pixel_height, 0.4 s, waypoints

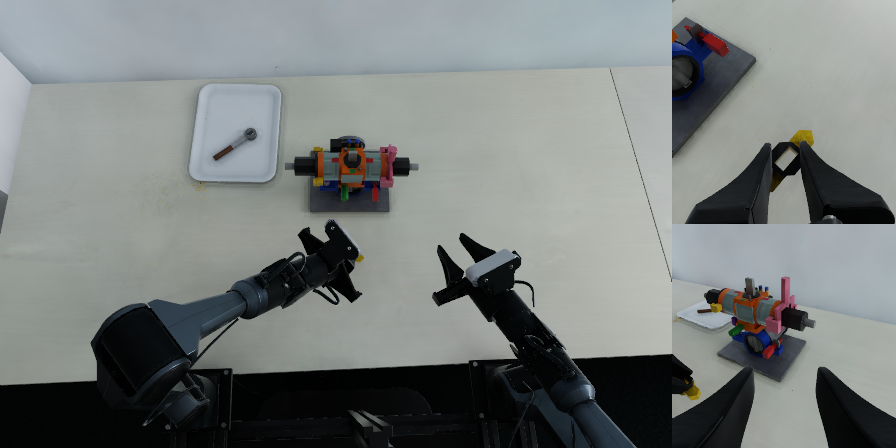R 217 787 242, -44 25 86, 89 1 45, 42. L 36 897 257, 53 72 45, 62 4 -79, 23. Camera 993, 1 94 34, 100 -1 0

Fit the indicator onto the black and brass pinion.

R453247206500500500501 L354165223499486497477
